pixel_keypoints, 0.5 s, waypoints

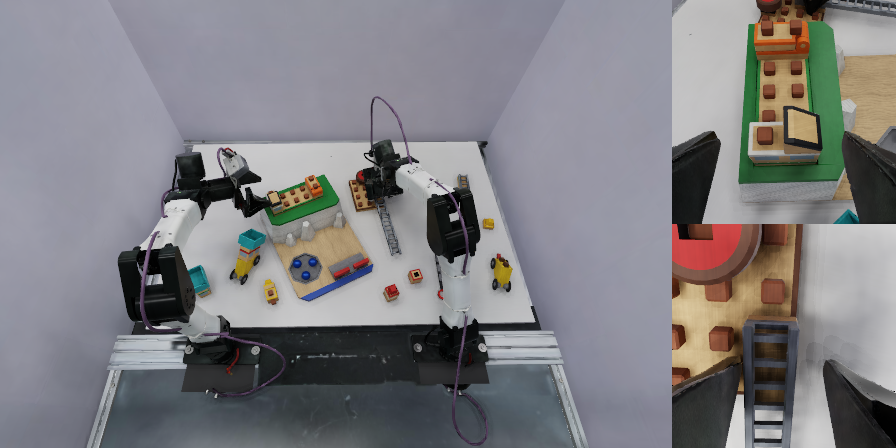R 149 -97 1127, -9 5 99, 98 -20 10, 56. L -203 -95 928, 87 -23 44, 44 78 -44, 88. Camera 950, 1 -51 -86

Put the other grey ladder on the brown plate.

R553446493534455494553450494 L384462500433469502421430498
